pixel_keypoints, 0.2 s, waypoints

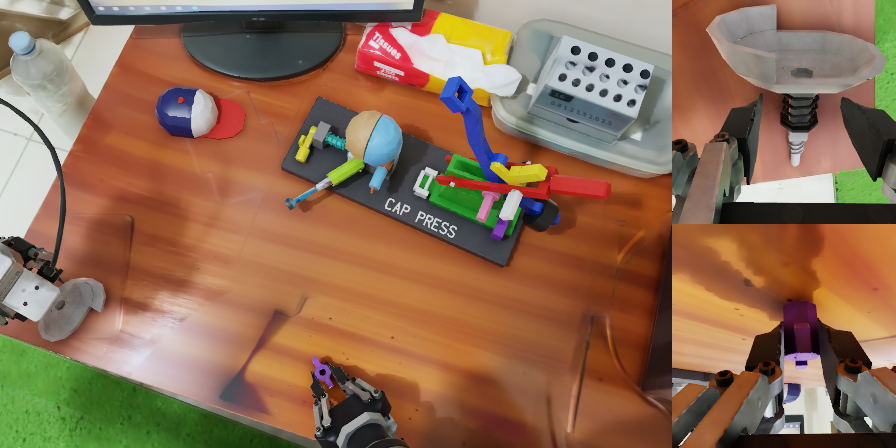R -18 189 809, -38 -36 85, -85 51 -16, 19. L -373 94 813, 4 34 94, -49 83 -28, 49. Camera 842, 0 -31 -95

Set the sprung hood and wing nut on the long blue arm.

R524808500493713499480726502 L165572510197646508231573509
